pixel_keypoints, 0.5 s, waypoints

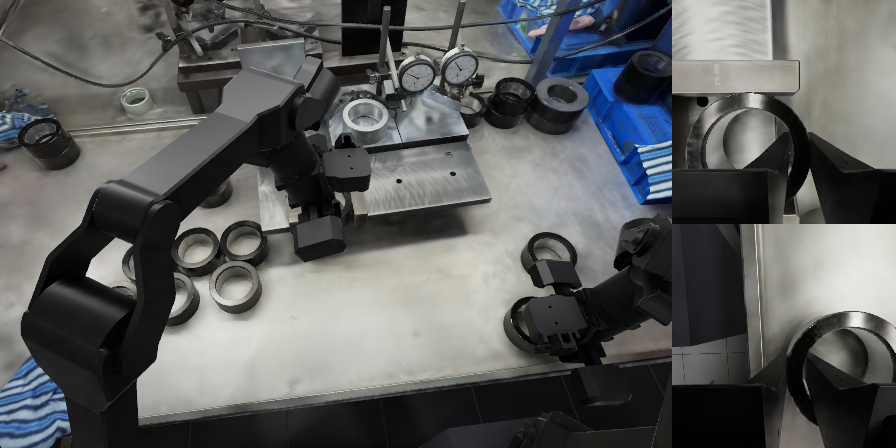R 293 173 608, -25 56 79, -9 -82 56, 10. L -9 -5 627, 31 50 81, 13 82 -55, 10. Camera 632, -1 -54 -84

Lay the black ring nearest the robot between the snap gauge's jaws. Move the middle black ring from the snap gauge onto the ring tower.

R769627487709688493703667484 L464417489495501496493484488
